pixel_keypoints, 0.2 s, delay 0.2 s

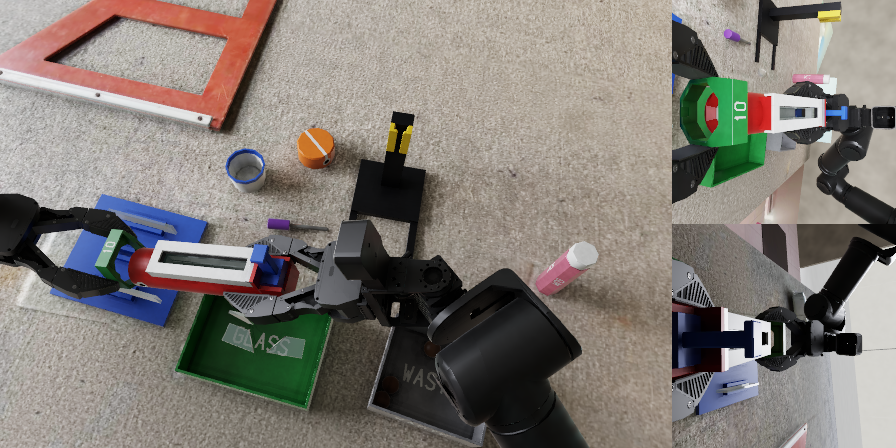R -121 68 654, -92 0 39, 20 -85 48, 52. L -288 52 697, 94 31 16, -20 86 -47, 62. Camera 761, 0 -41 -91

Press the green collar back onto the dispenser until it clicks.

R492585501399611506413549495 L202521497284595504303528494
